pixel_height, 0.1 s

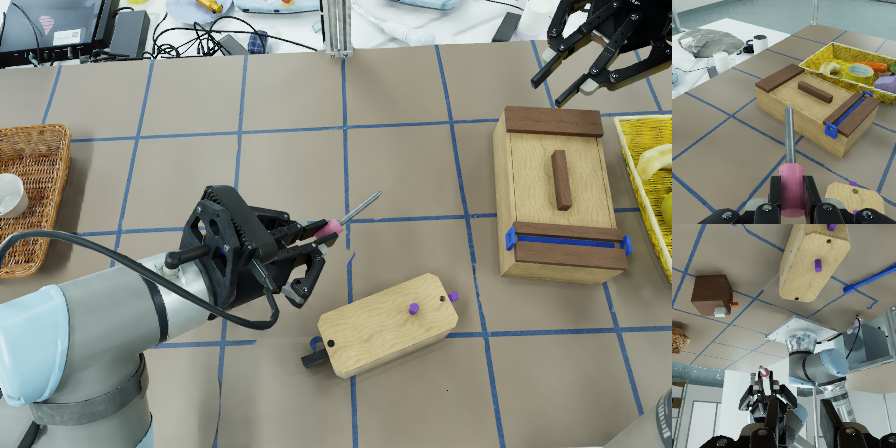R 224 381 335, -68 54 -50, 60 1 -80, 32. L -37 478 203, 66 54 52, 61 1 -80, 18. Camera 817, -4 91 41, 100 4 0

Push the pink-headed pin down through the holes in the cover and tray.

R554086435500500500499 L325232338495499499482
